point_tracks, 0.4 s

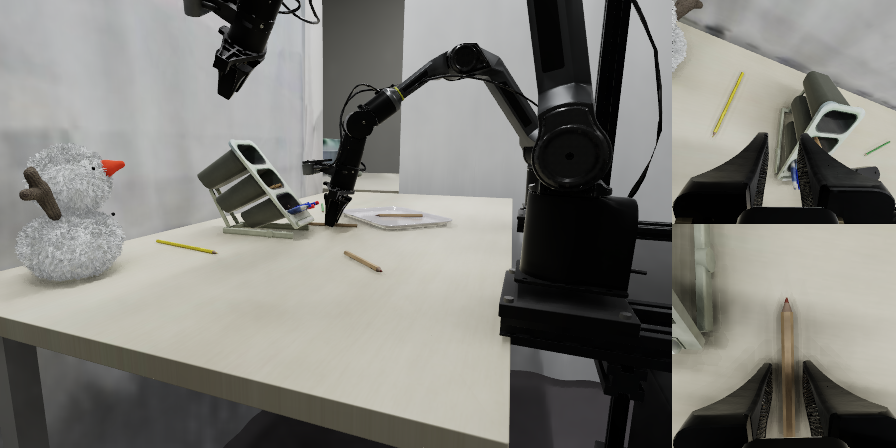R -10 -11 976, -27 93 23, 21 -18 96, 23. L -172 -226 685, -45 62 64, 23 -60 76, 24. Camera 181, 0 -98 -18
0: (346.0, 169.5, 0.948)
1: (329.4, 220.9, 0.955)
2: (333.5, 217.8, 0.997)
10: (254.5, 15.8, 0.609)
11: (235.6, 80.4, 0.702)
12: (224.2, 89.9, 0.668)

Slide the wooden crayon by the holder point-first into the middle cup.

0: (351.2, 161.9, 0.947)
1: (331.2, 212.2, 0.948)
2: (335.1, 210.4, 0.990)
10: (254.5, 16.0, 0.609)
11: (235.6, 80.6, 0.702)
12: (224.2, 90.0, 0.668)
